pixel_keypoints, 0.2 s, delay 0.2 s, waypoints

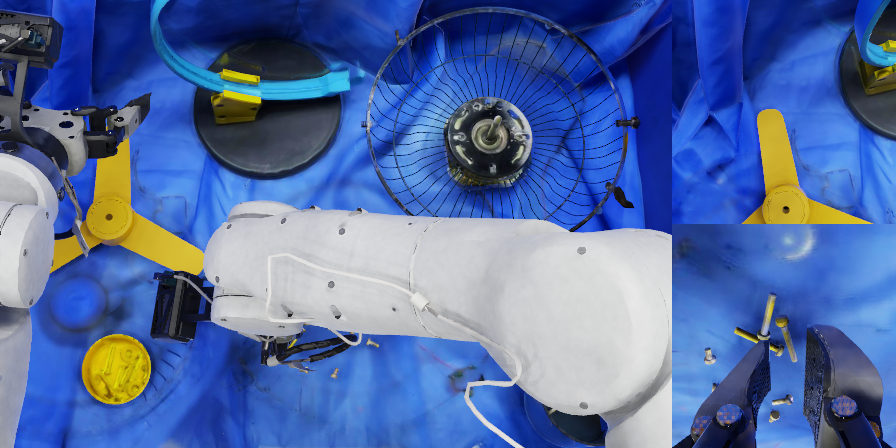R -55 103 1002, 0 27 96, 10 -96 27, 16. L -245 -126 882, 9 -60 80, 99 12 -3, 120. Camera 1022, 0 -27 -96

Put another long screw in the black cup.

R444614518448672516453618517
